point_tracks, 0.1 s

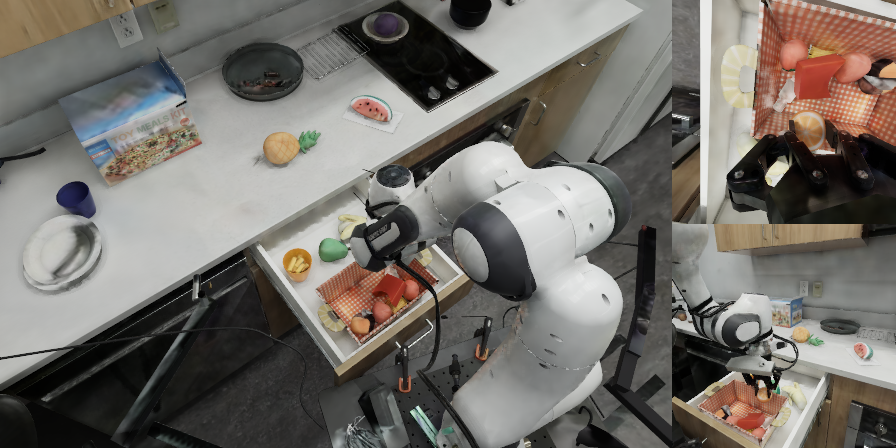R 112 88 1231, 0 53 85, -64 65 -41, 43. Camera 1239, 0 -54 -84
0: (383.7, 234.2, 1.129)
1: (386.9, 250.1, 1.244)
2: (372.1, 266.7, 1.218)

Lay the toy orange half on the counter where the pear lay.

0: (385.5, 222.3, 1.074)
1: (384.7, 246.0, 1.179)
2: (378.4, 252.0, 1.170)
